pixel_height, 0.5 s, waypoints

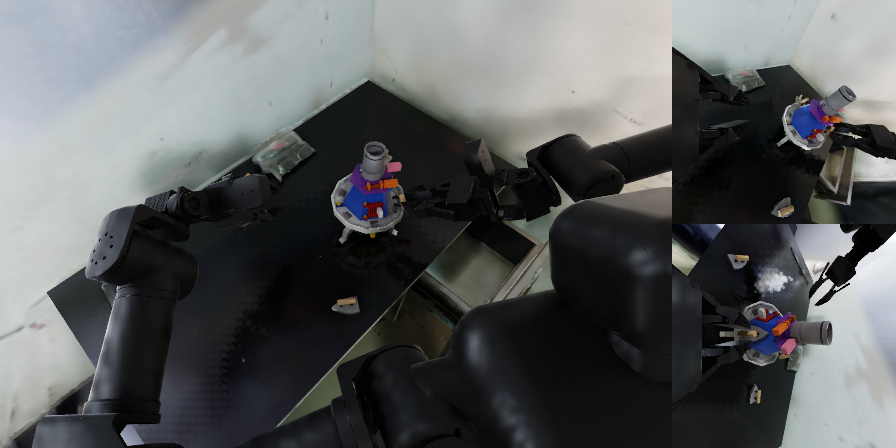R 163 633 481, -79 53 31, 36 0 93, 21. L -125 601 459, 49 66 57, 21 55 -81, 27. Camera 767, 1 83 56, 100 -1 0

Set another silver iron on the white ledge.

R441190165499491497501 L266193138493466515502
